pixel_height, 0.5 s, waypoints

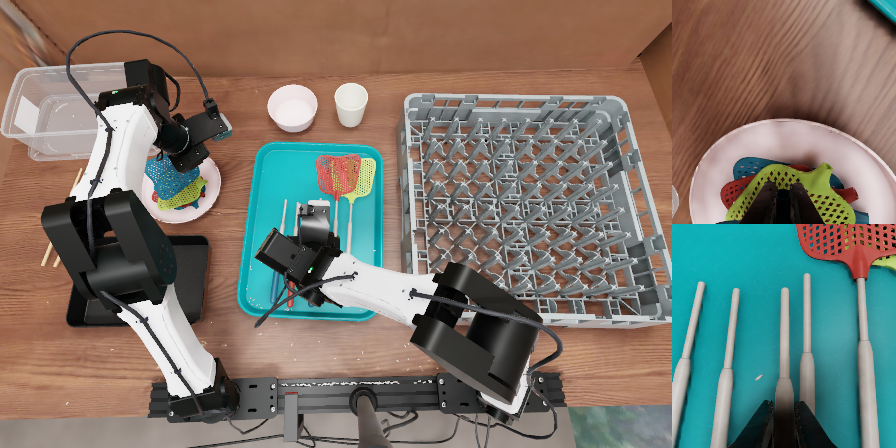R -53 746 240, -5 76 64, 100 7 -1, 8. L -298 697 404, 5 97 24, 56 17 -81, 9. Camera 793, 0 94 33, 100 1 0

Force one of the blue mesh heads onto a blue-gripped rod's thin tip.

R326217122494497547492 L233153122533534488491
